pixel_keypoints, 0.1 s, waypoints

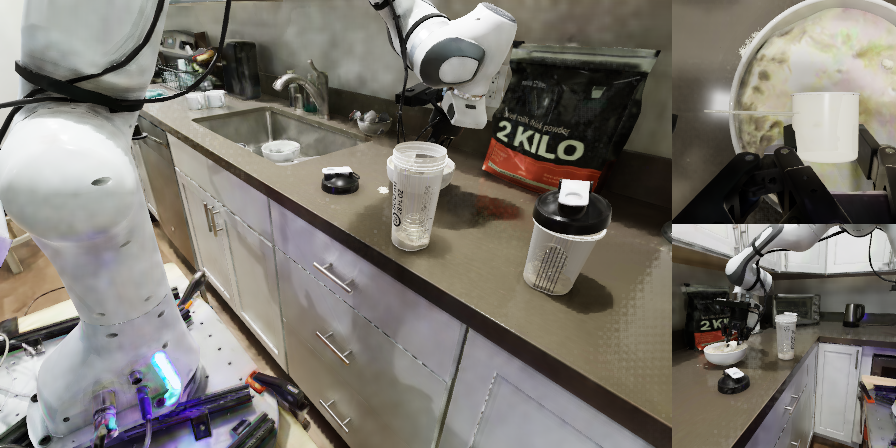R 212 -132 853, -18 65 74, 66 -48 58, 45. Camera 387, -1 -86 -51

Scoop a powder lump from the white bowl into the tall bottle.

R609354499585420512591415484
